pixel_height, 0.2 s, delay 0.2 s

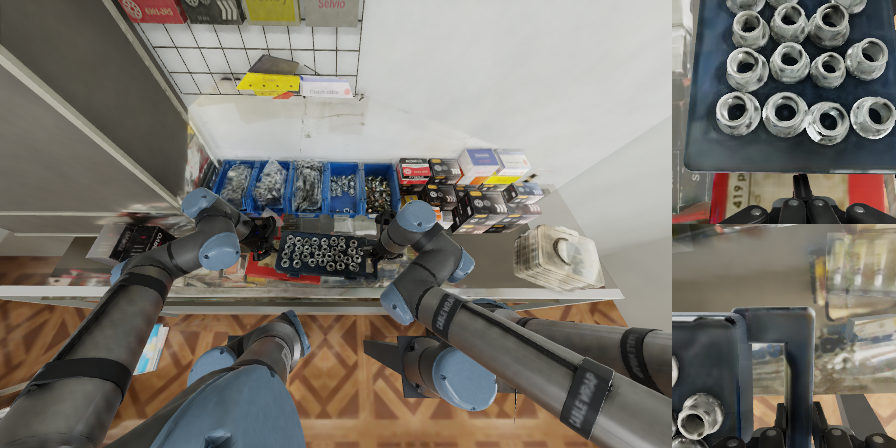R 150 703 235, -12 99 0, 99 12 -7, 20. L -206 690 259, 33 94 -2, -7 0 -100, 0. Camera 784, 1 88 47, 100 -1 0

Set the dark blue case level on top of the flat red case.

R364258085501501502480 L265250093500501499501
